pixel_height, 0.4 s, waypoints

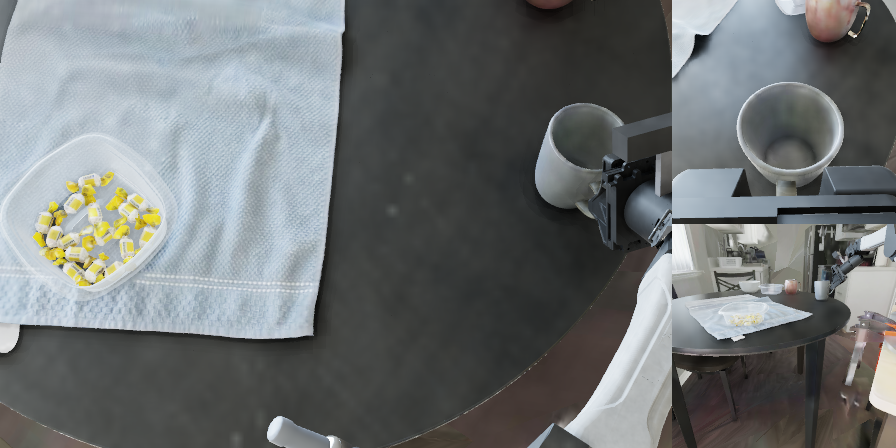R 289 925 377, -28 65 71, 95 8 31, 13. Camera 1003, 0 93 36, 100 0 0

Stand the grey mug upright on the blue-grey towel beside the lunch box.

R606196112504500498487
